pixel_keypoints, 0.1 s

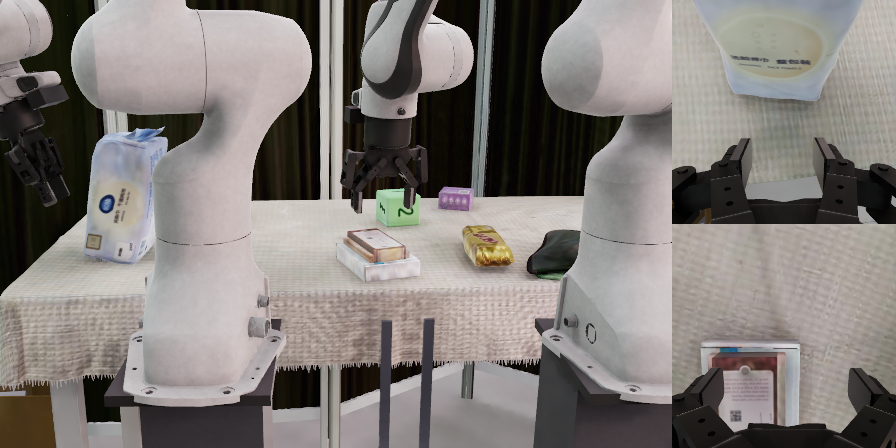R 79 -30 1214, -3 94 34, 94 -9 34, 85. L -471 -53 1213, 37 90 22, -4 26 -97, 43. Camera 375, 0 -97 -26

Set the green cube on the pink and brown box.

R554363521523468525576461523 L186353500213458502226446498
